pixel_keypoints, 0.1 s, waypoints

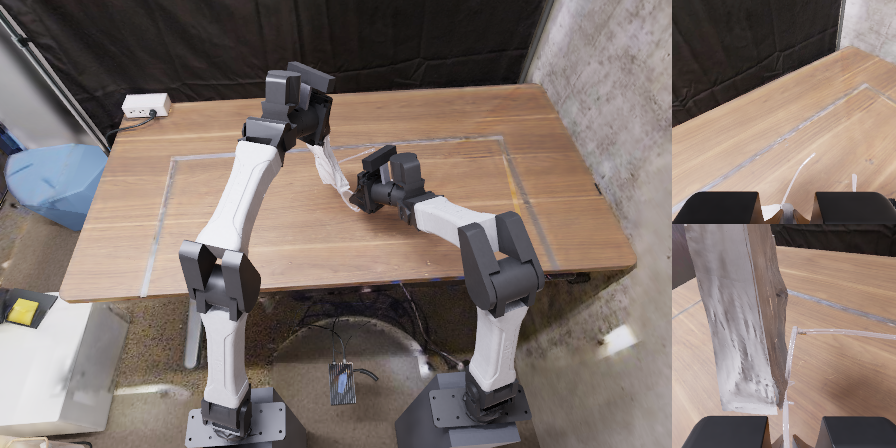R 46 -60 986, -70 -22 67, 68 -48 55, 6. L -25 -208 863, 49 -38 79, 84 46 -30, 7. Camera 891, -2 -55 -83

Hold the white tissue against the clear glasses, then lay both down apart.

R555480496516468499520464495 L459384514494372516486368514
